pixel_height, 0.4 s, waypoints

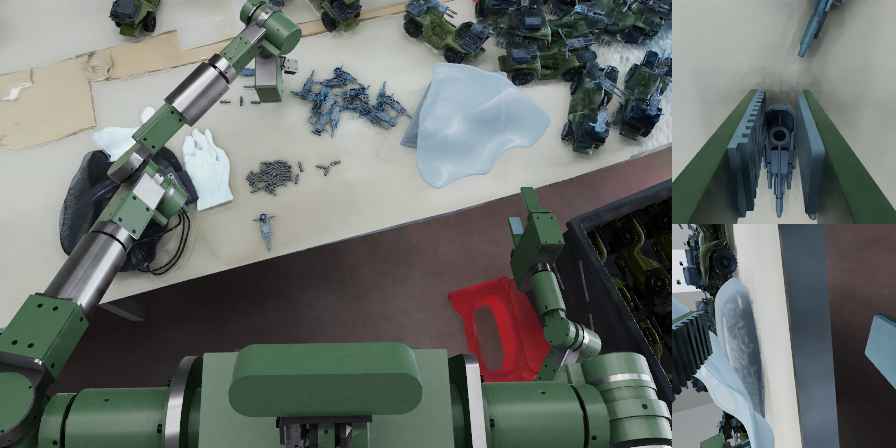R 390 1084 386, -2 37 93, -2 93 -37, 86. L -117 1076 667, 5 99 12, 2 12 -99, 16. Camera 1099, 1 95 31, 100 -1 0

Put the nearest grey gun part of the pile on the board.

R522208015500500500500 L277084025501500500519
